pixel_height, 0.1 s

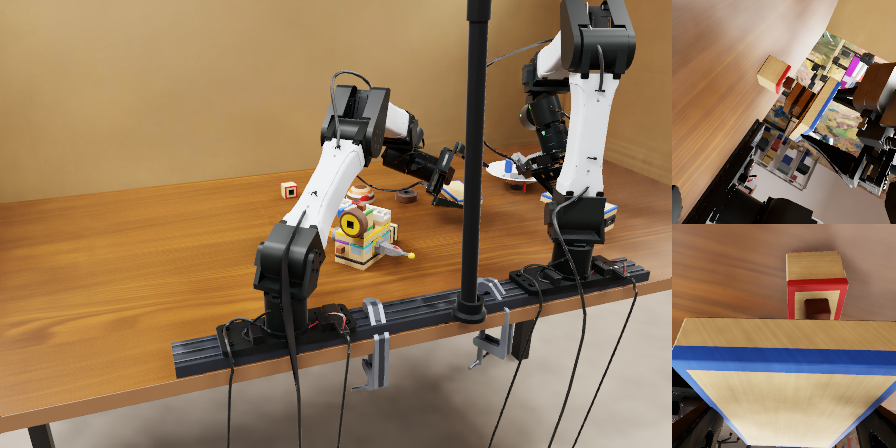R 463 420 1103, 29 89 -36, 81 -3 59, 63. L 288 430 1175, 91 29 -28, 38 -86 33, 95. Camera 517, 0 40 92, 100 1 0

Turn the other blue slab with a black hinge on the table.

R568197089499496502460 L474185090501500500501
